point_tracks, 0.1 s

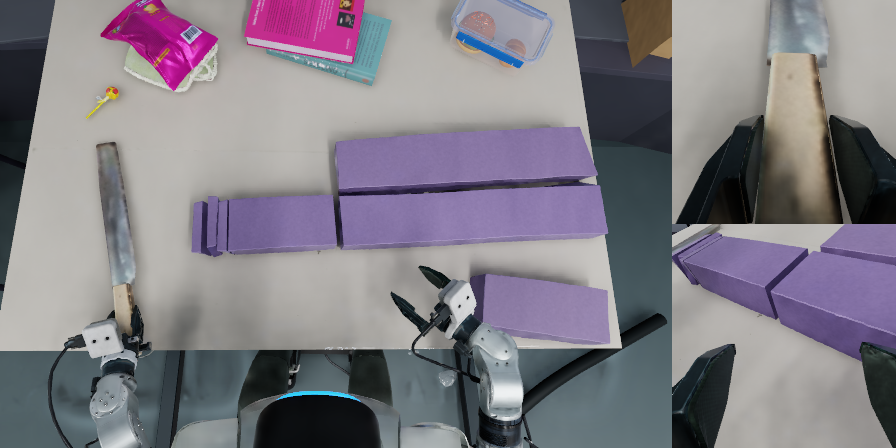R 128 103 745, -70 -57 42, 71 -58 40, 66. L -389 165 795, -24 -69 68, 97 -20 13, 34. Camera 854, 4 -24 -97
0: (467.8, 330.4, 0.694)
1: (393.7, 299.6, 0.728)
2: (425.4, 268.2, 0.762)
10: (118.0, 373.9, 0.713)
11: (140.1, 310.2, 0.799)
12: (109.9, 316.9, 0.792)

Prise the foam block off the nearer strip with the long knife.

0: (450.2, 320.7, 0.700)
1: (375.9, 293.4, 0.712)
2: (403.8, 260.1, 0.754)
10: (125.5, 372.6, 0.700)
11: (132.0, 304.6, 0.767)
12: (119.9, 306.7, 0.762)
